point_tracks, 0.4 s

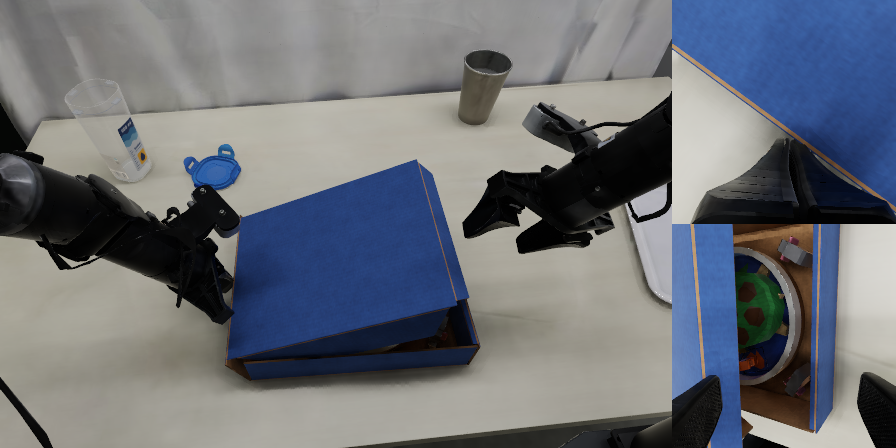R 188 10 480, -48 43 76, 88 25 41, 77. L -152 79 569, 31 39 87, 61 61 -50, 0. Camera 548, -2 -63 -78
0: (603.1, 178.2, 0.389)
1: (469.7, 222.1, 0.460)
2: (530.8, 242.5, 0.500)
10: (164.1, 253.5, 0.465)
11: (227.0, 287.6, 0.564)
12: (219.8, 277.5, 0.574)

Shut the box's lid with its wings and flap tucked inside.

0: (540.9, 195.5, 0.398)
1: (417.0, 234.1, 0.468)
2: (484.6, 254.2, 0.512)
10: (164.1, 253.5, 0.465)
11: (227.1, 287.6, 0.564)
12: (220.0, 277.5, 0.574)
